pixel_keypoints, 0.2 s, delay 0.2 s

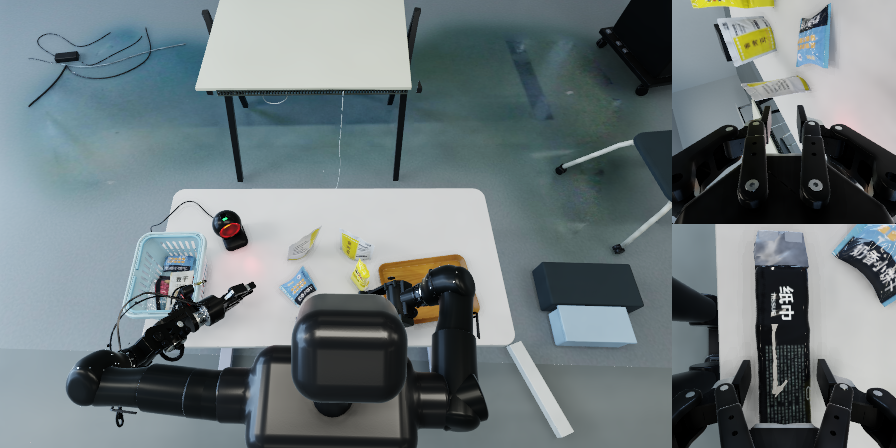R 1 315 1293, -35 36 87, 3 -92 39, 64. L -259 195 1227, 65 -33 68, -45 55 70, 29. Camera 1313, 0 -49 -87

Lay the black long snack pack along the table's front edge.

R522634460507667462507621465 L381624500412600498417592503
